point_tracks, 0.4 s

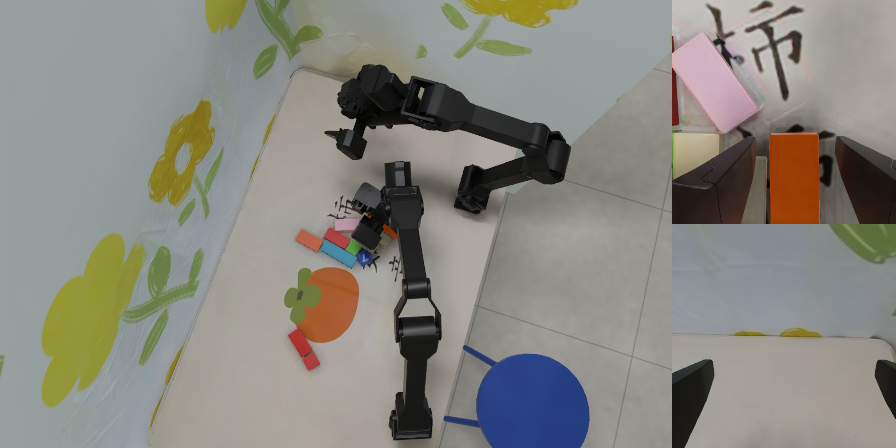R 1 -229 1097, -73 -9 67, 30 -93 21, 86. L 92 -26 1307, -27 3 96, 55 -81 18, 43. Camera 1316, -1 -21 -98
0: (382.1, 110.9, 1.016)
1: (328.7, 136.9, 1.086)
2: (344.1, 91.7, 1.108)
10: (391.1, 210.8, 1.192)
11: (379.9, 203.1, 1.313)
12: (366.2, 223.7, 1.302)

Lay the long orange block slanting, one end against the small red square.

0: (382.2, 110.9, 1.016)
1: (328.7, 136.9, 1.086)
2: (344.2, 91.7, 1.107)
10: (389.4, 212.1, 1.213)
11: (378.4, 204.5, 1.334)
12: (364.9, 225.0, 1.322)
